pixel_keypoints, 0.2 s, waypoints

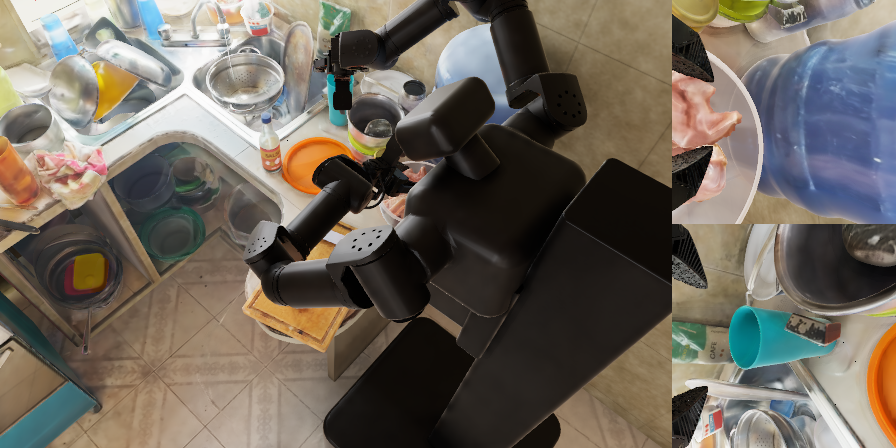R 13 -440 1528, -1 -15 99, -100 1 -1, 90. L 219 -130 1462, 61 -12 79, 66 62 -42, 63. Camera 1222, 0 -57 -82

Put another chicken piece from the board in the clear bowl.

R505261500524270500485271500 L556431492592443491567412494
